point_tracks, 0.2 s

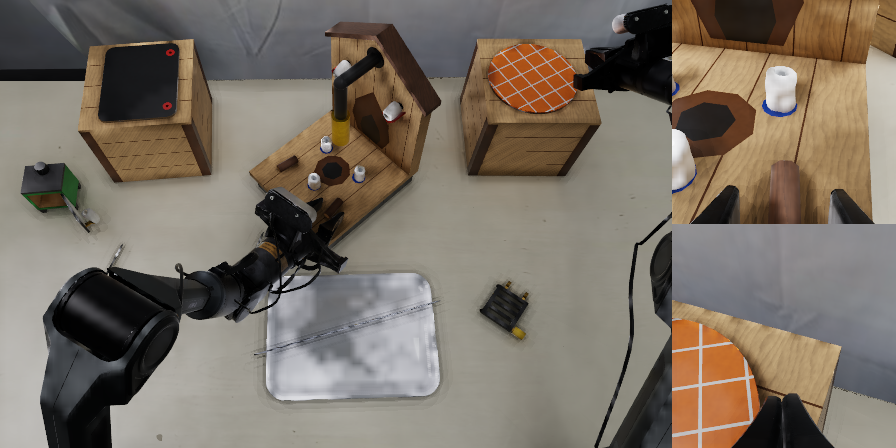R 397 -257 859, -30 -47 83, 94 -32 16, 0. L -14 -18 888, 57 -49 66, 79 55 -28, 33. Camera 852, -1 -45 -89
0: (654.7, 76.0, 0.759)
1: (588.9, 58.3, 0.857)
2: (600.1, 54.8, 0.860)
10: (278.8, 252.3, 0.809)
11: (340.3, 221.8, 0.880)
12: (314.0, 203.7, 0.895)

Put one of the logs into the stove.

0: (654.7, 76.1, 0.759)
1: (588.9, 58.5, 0.857)
2: (600.1, 54.9, 0.861)
10: (279.4, 251.1, 0.812)
11: (341.3, 221.8, 0.883)
12: (314.6, 203.3, 0.899)
